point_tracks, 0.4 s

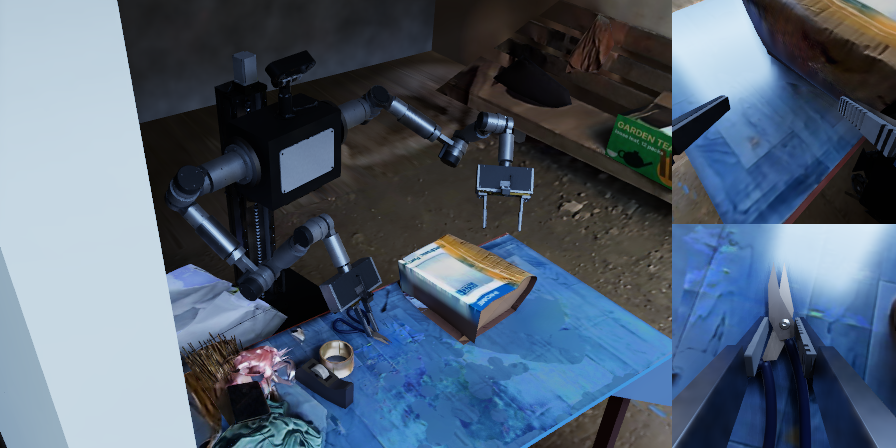R 93 277 1800, 40 90 16, -69 41 -60, 22. L 480 4 1991, -10 97 -21, -99 -8 11, 92. Base. Camera 1264, 0 -83 -56
0: (353.5, 289.0, 1.780)
1: (376.8, 325.7, 1.812)
2: (366.3, 333.7, 1.787)
10: (504.0, 185.4, 2.016)
11: (482.4, 223.8, 1.997)
12: (521.6, 226.8, 1.984)
base: (0.000, 0.000, 0.000)

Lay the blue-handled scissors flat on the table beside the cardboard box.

0: (369.7, 292.7, 1.727)
1: (390.4, 332.7, 1.753)
2: (385.4, 336.7, 1.741)
10: (504.0, 185.4, 2.015)
11: (482.3, 223.8, 1.997)
12: (521.7, 226.9, 1.984)
